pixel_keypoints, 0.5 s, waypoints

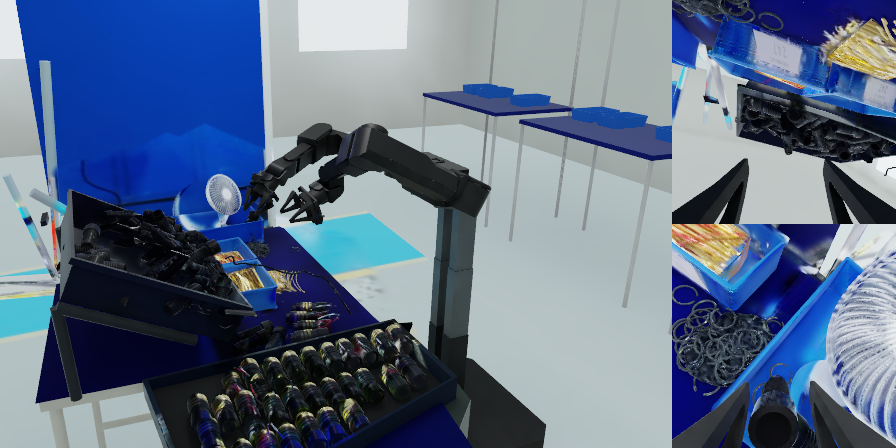R -292 -47 2059, -53 81 -23, -82 -42 39, 46. L -150 -28 1872, -80 53 -26, 55 51 -66, 57. Base. Camera 777, 0 -94 -34

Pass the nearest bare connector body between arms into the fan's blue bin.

R436429495423475495411464493 L483457500460497498445477502 B500500500
